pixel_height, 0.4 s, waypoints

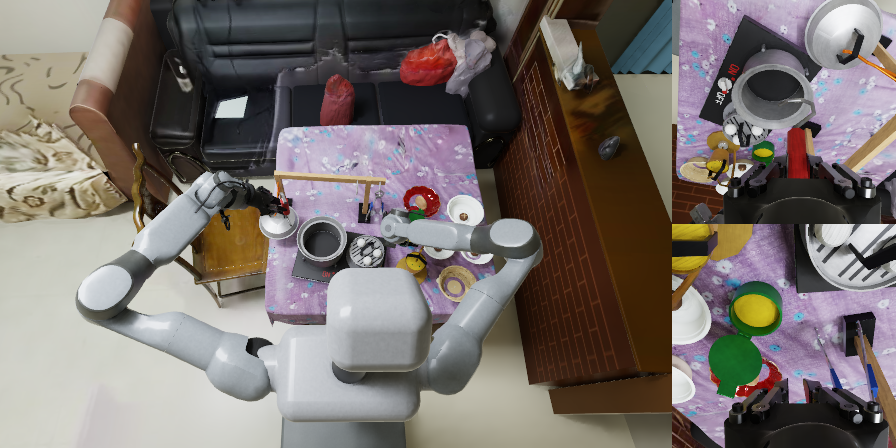R 225 1287 692, 16 81 57, -97 1 25, 19. L -174 1072 610, 53 81 26, -38 -4 92, 22. Camera 1463, 0 89 46, 100 0 0

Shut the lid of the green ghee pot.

R419207180484533508487 L284207391500500500478
